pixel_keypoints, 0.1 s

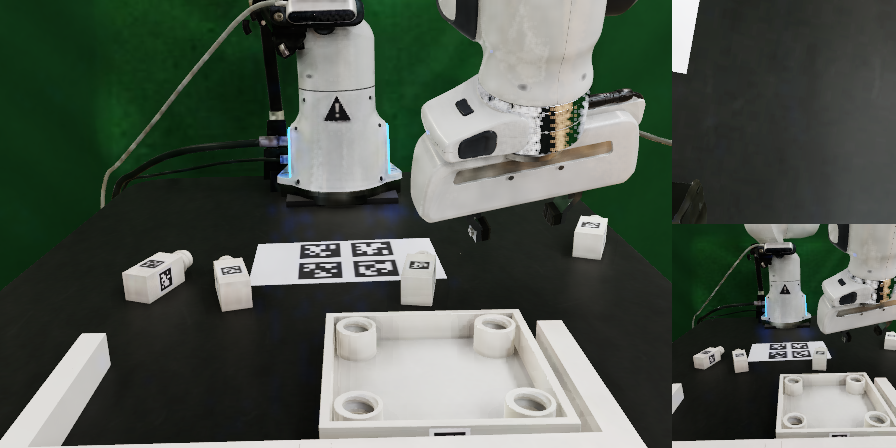R 173 -4 648, 9 73 68, 98 -20 8, 61. Camera 283, -3 -95 -31

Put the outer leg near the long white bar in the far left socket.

R721331527672475550750462525
